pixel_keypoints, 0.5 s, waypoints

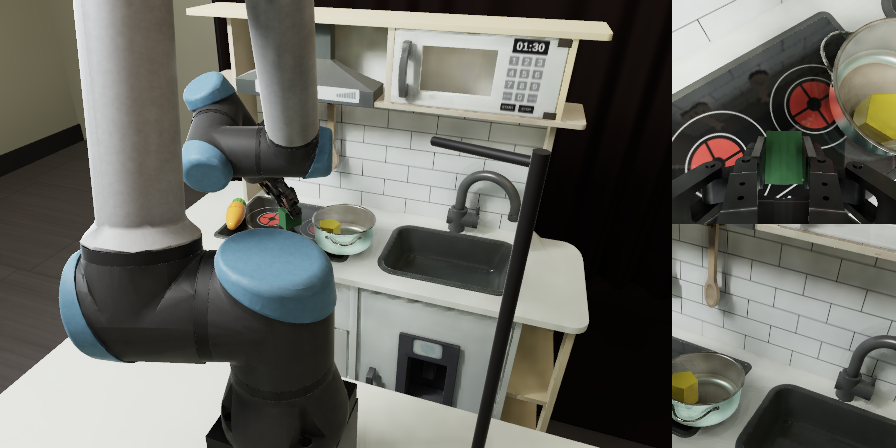R -92 -33 1003, 38 61 69, 60 40 -69, 25. Camera 520, 1 -87 -49

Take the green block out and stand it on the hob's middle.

R424419504450479495455485512
